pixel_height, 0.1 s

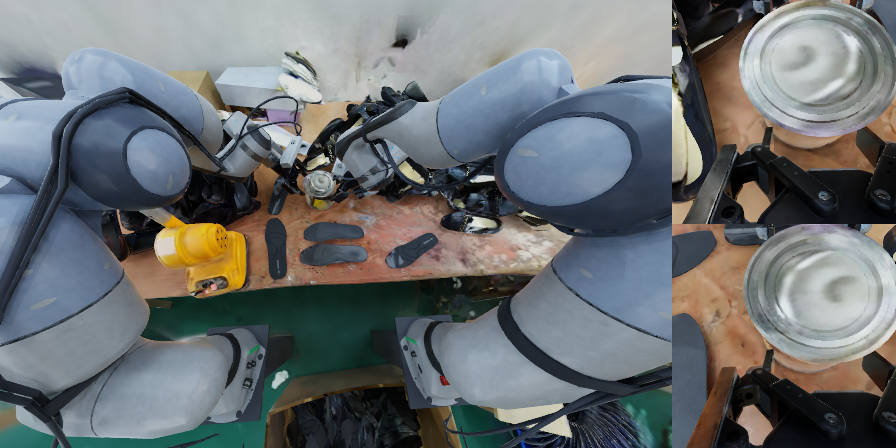R -1 636 495, -58 81 13, 22 0 97, 88. L -112 638 520, 59 80 -11, -20 2 -98, 84. Camera 701, 2 88 47, 100 -2 0

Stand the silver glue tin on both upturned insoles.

R326187085501499501499 L312185086498501499499
